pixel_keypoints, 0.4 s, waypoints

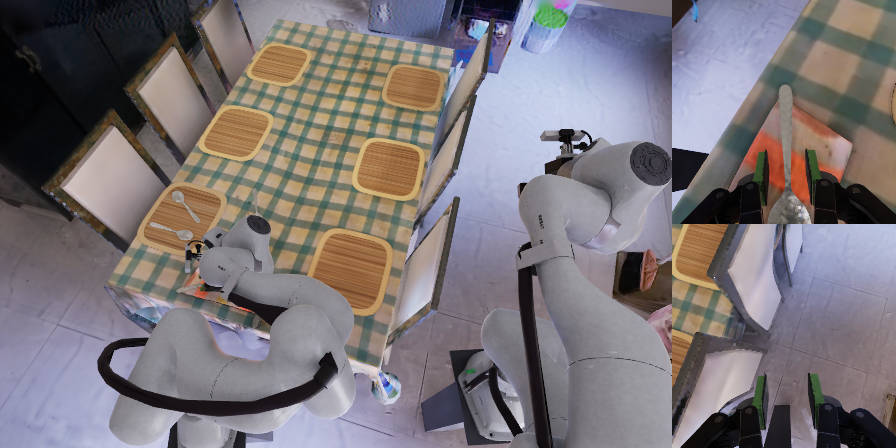R 464 -75 907, -1 4 100, 100 -5 1, 39. L -409 179 1182, -62 52 58, -23 -83 50, 36. Camera 1134, -1 -51 -86

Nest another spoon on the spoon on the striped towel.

R724443500680454500707452500 L379547473362558479362588475
